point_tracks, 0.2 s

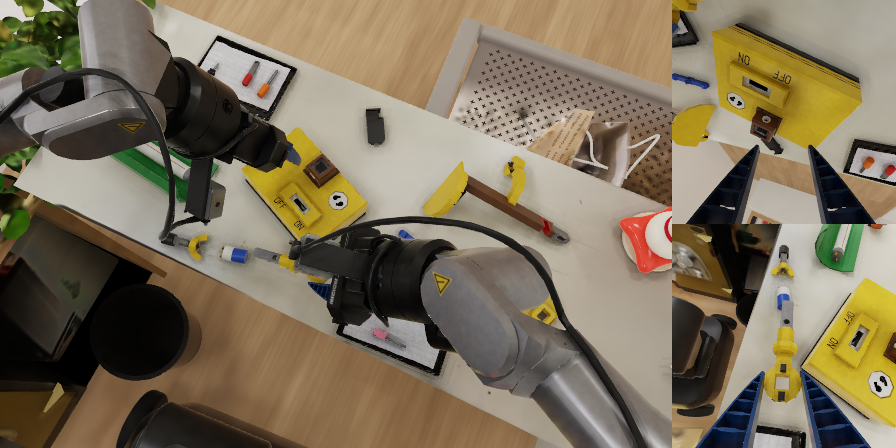R -22 65 695, -60 3 80, 21 -96 19, 35. L -77 -98 705, 42 16 89, -81 -38 45, 48. Camera 758, 0 -29 -96
0: (377.5, 275.6, 0.599)
1: (315.3, 290.4, 0.690)
2: (323.9, 251.8, 0.700)
10: (229.0, 124.4, 0.598)
11: (262.8, 146.0, 0.720)
12: (300.0, 161.5, 0.690)

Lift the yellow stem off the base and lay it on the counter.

0: (387.8, 299.2, 0.640)
1: (323.6, 296.9, 0.726)
2: (327.6, 283.7, 0.731)
10: (276.4, 132.7, 0.595)
11: (290.6, 144.9, 0.719)
12: (323.7, 174.7, 0.701)
